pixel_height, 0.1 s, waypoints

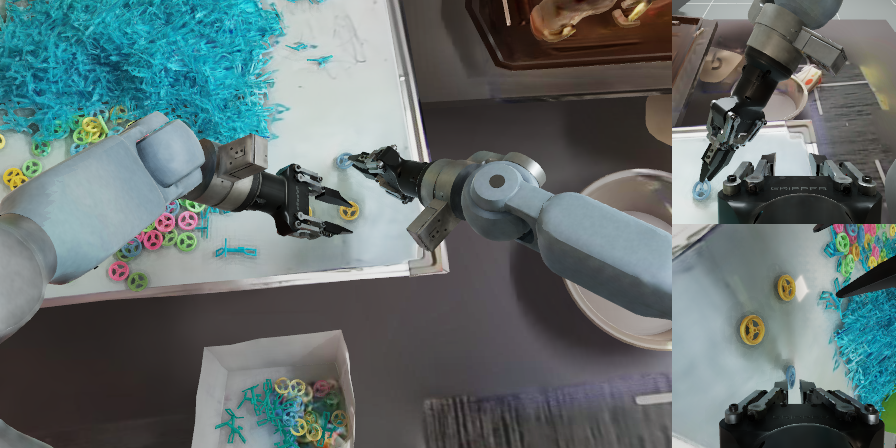R 28 1132 503, -59 65 48, -51 -76 40, 14. L 14 1047 383, 72 70 1, 2 0 -100, 37. Camera 1158, 0 94 34, 100 0 0

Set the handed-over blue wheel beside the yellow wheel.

R358165025499500500501 L346218110500500499501
